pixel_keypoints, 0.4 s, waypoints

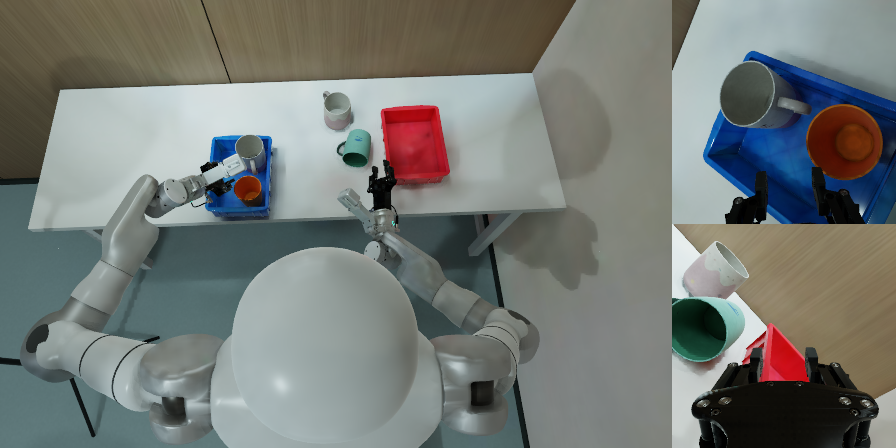R 124 -152 1192, 1 -92 40, 63 -30 -72, 37. L -296 -131 1149, 29 -31 91, 49 86 14, 36. Camera 1184, 0 -36 -93

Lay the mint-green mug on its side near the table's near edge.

R530474537522423534537410527 L357472484387450482376418459
